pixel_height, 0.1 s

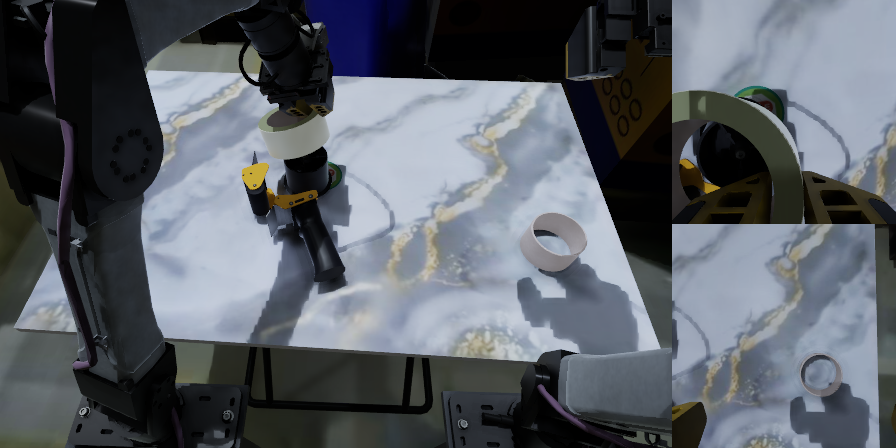R 291 244 346, 1 88 48, 100 1 -5, 94. L -35 409 488, 29 94 19, 95 -27 -14, 15. Camera 565, -1 83 56, 100 1 0

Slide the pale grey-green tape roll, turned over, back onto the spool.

R635070321500500500501 L316110154500500500485
